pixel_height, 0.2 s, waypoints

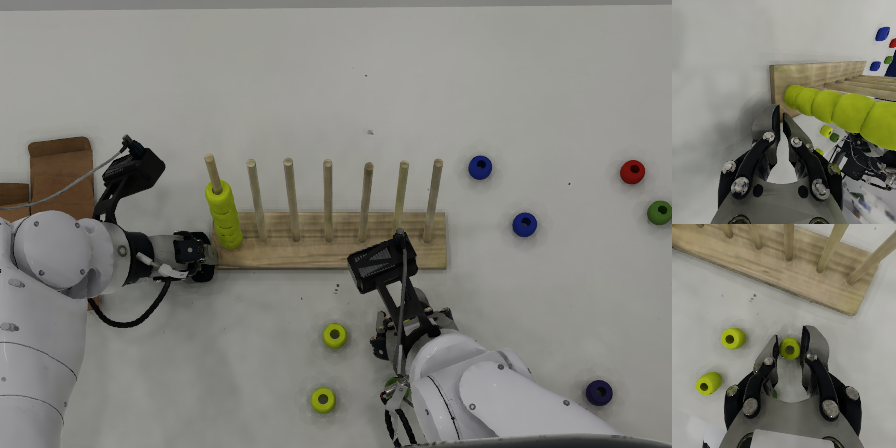R 70 1033 271, -23 81 54, 92 0 38, 28. L -146 1034 344, 62 74 26, 77 -64 -1, 0. Camera 1052, 0 94 35, 100 0 0

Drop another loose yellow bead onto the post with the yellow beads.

R394315028500500500489 L211256018
